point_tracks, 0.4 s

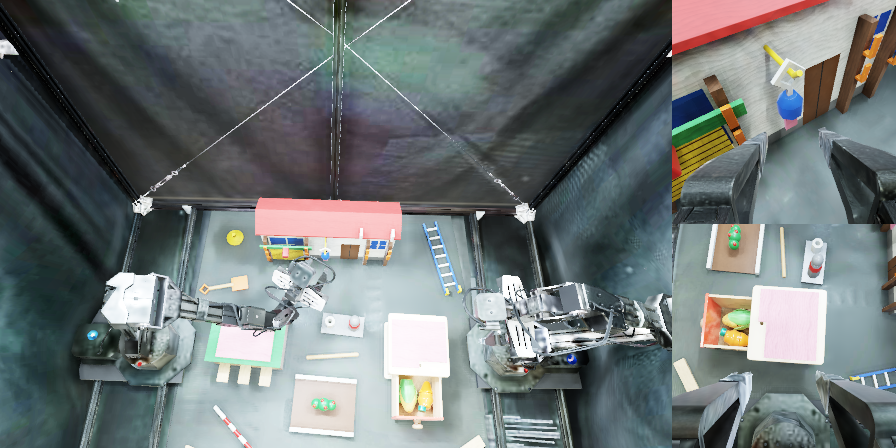R 297 210 906, -46 39 80, -1 -90 43, 45. L -50 114 1185, 47 -54 69, 84 50 -18, 39. Camera 1238, 2 -43 -90
0: (529.1, 314.0, 0.810)
1: (484.1, 343.4, 0.892)
2: (479.2, 311.4, 0.920)
10: (293.0, 296.5, 1.101)
11: (326.6, 272.7, 1.179)
12: (308.1, 261.2, 1.190)

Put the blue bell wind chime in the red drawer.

0: (528.5, 312.6, 0.807)
1: (482.8, 342.0, 0.889)
2: (478.4, 309.7, 0.917)
10: (292.2, 295.0, 1.096)
11: (326.2, 270.6, 1.172)
12: (307.6, 259.1, 1.183)
